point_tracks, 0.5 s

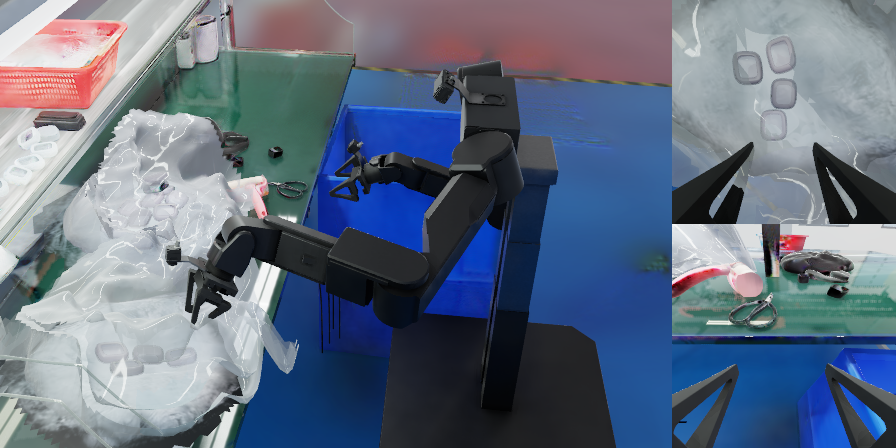R 2 -112 2116, -91 24 33, 14 -57 81, 99. L -258 165 1404, -51 85 14, -31 -33 89, 67. Camera 1107, 0 -83 -56
0: (377.4, 171.6, 2.076)
1: (333.4, 195.0, 2.068)
2: (339.6, 171.9, 2.164)
10: (226.5, 259.1, 1.388)
11: (190.4, 304.7, 1.443)
12: (197.4, 325.5, 1.366)

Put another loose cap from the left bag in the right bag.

0: (377.4, 171.6, 2.077)
1: (333.4, 195.1, 2.068)
2: (339.6, 171.9, 2.165)
10: (226.3, 263.4, 1.383)
11: (190.7, 310.2, 1.437)
12: (198.5, 330.7, 1.358)
